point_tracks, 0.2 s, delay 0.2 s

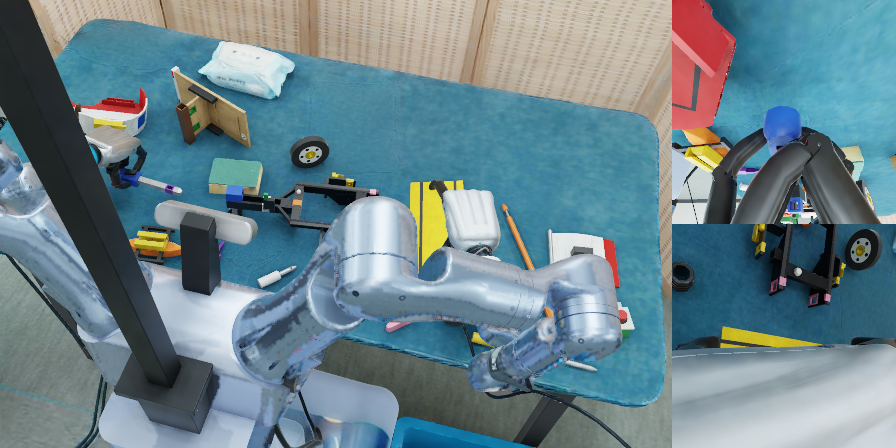R 168 -3 1132, -51 9 85, -2 -100 9, 105, tips -15 69 138, -23 160 143, -25 80 84, -39 82 69, -57 80 62. L -400 -89 1316, 41 66 63, 34 -75 57, 23, tips 25 94 113, 55 113 138, 46 80 85, 53 84 62, 67 80 48. Camera 1058, 1 -59 -80
0: (486.4, 215.2, 1.029)
1: (437.5, 259.3, 1.126)
2: (434.7, 185.3, 1.137)
3: (-0.015, 0.069, 0.138)
4: (-0.023, 0.160, 0.143)
5: (-0.025, 0.080, 0.084)
6: (-0.039, 0.082, 0.069)
7: (-0.057, 0.080, 0.062)
10: (92.3, 133.0, 1.240)
11: (137.0, 170.8, 1.328)
12: (125.9, 186.5, 1.303)
13: (0.025, 0.094, 0.113)
14: (0.055, 0.113, 0.138)
15: (0.046, 0.080, 0.085)
16: (0.053, 0.084, 0.062)
17: (0.067, 0.080, 0.048)

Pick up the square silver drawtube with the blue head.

10: (113.8, 125.8, 1.209)
11: (157.2, 167.7, 1.291)
12: (152.5, 175.3, 1.279)
